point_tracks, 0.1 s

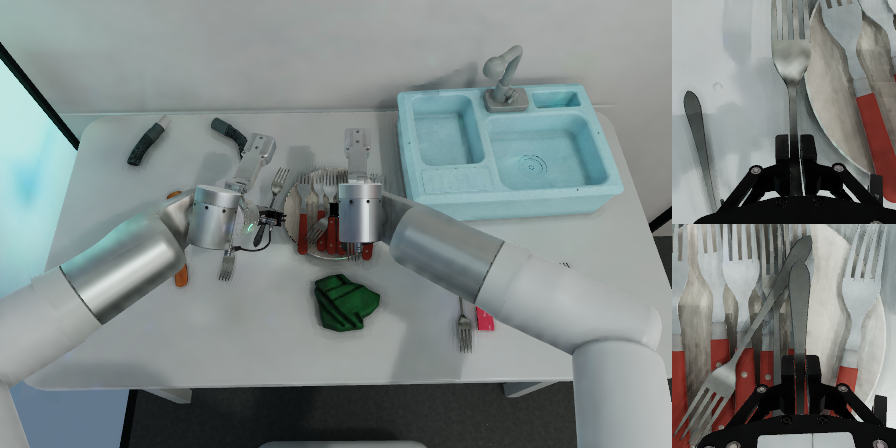R 32 -30 893, 0 -7 100, 100 -1 0, 7. L -130 -22 889, 14 -7 99, 97 23 -12, 7. Camera 851, 0 -45 -89
0: (356.1, 211.0, 0.774)
1: (345.9, 208.1, 0.893)
2: (360.3, 208.0, 0.893)
10: (245.9, 215.5, 0.770)
11: (273.8, 213.9, 0.887)
12: (260.2, 210.7, 0.890)

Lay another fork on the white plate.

0: (341.7, 197.8, 0.790)
1: (336.0, 196.6, 0.910)
2: (346.4, 196.6, 0.909)
10: (245.9, 215.6, 0.770)
11: (271.9, 213.7, 0.888)
12: (261.8, 211.3, 0.890)
